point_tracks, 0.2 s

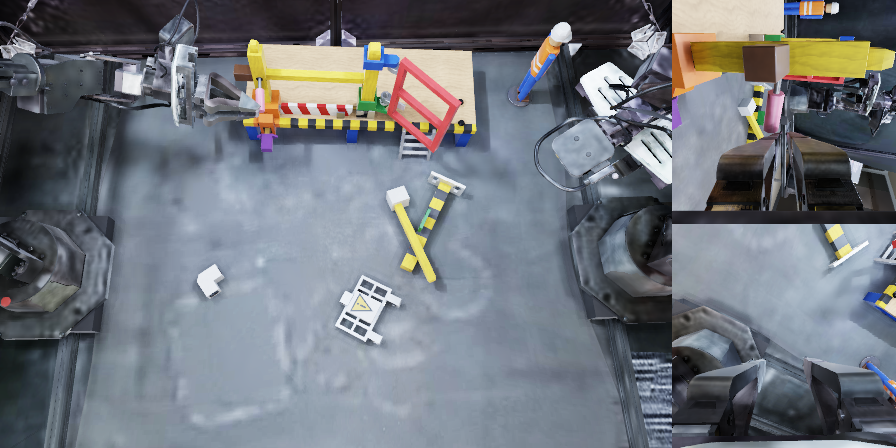R 336 -86 635, -1 30 95, -49 -83 26, 32. L -123 -168 712, 96 13 23, 26 -31 -91, 3. Camera 787, 0 -31 -95
0: (651.8, 109.7, 0.521)
1: (606.5, 174.4, 0.628)
2: (581.6, 142.4, 0.642)
10: (166.2, 92.7, 0.684)
11: (252.9, 104.7, 0.702)
12: (251.2, 112.7, 0.723)

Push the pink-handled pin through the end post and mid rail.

0: (651.7, 109.9, 0.521)
1: (606.4, 174.5, 0.628)
2: (581.6, 142.7, 0.642)
10: (165.5, 87.1, 0.688)
11: (251.8, 97.8, 0.708)
12: (250.2, 105.7, 0.727)
